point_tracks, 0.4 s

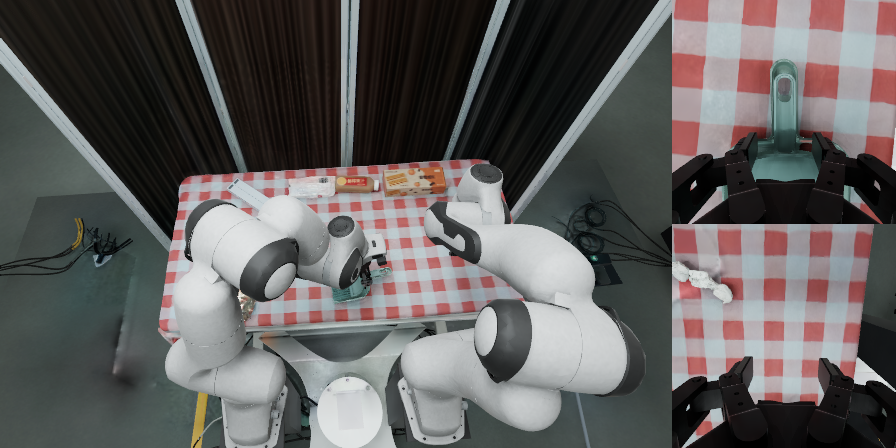R 336 52 1172, 1 51 86, 7 86 -51, 60. L 98 154 1276, 26 45 85, 15 85 -50, 50. Camera 1236, -1 -51 -86
0: (461.7, 220.8, 1.069)
1: (448.0, 230.0, 1.192)
2: (454.0, 254.1, 1.152)
10: (358.8, 258.0, 1.174)
11: (369.0, 282.6, 1.258)
12: (364.8, 262.6, 1.293)

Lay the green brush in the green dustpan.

0: (461.6, 220.7, 1.069)
1: (447.9, 230.0, 1.192)
2: (454.0, 254.1, 1.152)
10: (352.8, 252.7, 1.142)
11: (363.6, 278.4, 1.227)
12: (359.5, 257.9, 1.262)
